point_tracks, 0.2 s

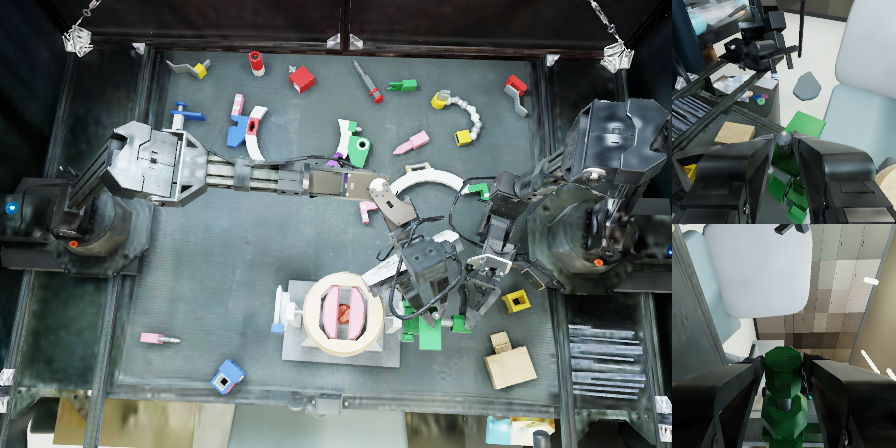R 221 168 869, -32 92 -23, -3 -25 -97, 29. L 151 140 783, 42 88 21, -89 45 -11, 12. Camera 1008, 0 -27 -96
0: (485.2, 257.0, 0.897)
1: (464.0, 324.4, 0.893)
2: (470.0, 322.5, 0.846)
10: (404.6, 246.9, 0.758)
11: (426.5, 320.9, 0.781)
12: (444.5, 311.2, 0.785)

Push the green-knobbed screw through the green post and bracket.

0: (486.2, 258.3, 0.897)
1: (464.7, 326.1, 0.901)
2: (472.9, 323.7, 0.838)
10: (404.5, 246.9, 0.758)
11: (429.5, 319.2, 0.782)
12: (441.0, 313.1, 0.784)
